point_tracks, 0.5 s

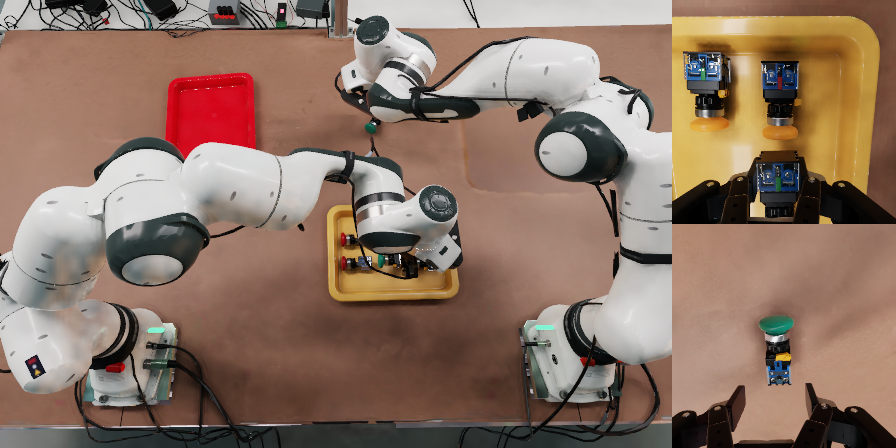R 133 -346 1151, 15 14 98, -84 -51 21, 61. L 170 90 1008, -1 37 93, 3 93 -37, 38. Camera 1032, -1 -35 -94
0: (380.2, 84.2, 1.034)
1: (394.4, 110.7, 1.143)
2: (370.1, 98.2, 1.160)
10: (411.7, 244.1, 0.896)
11: (404.1, 270.6, 0.997)
12: (402.0, 248.7, 1.018)

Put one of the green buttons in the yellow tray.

0: (377.8, 87.8, 1.055)
1: (391.6, 113.5, 1.164)
2: (367.7, 101.1, 1.181)
10: (412.3, 247.8, 0.922)
11: (404.3, 265.2, 1.031)
12: (403.6, 257.5, 1.038)
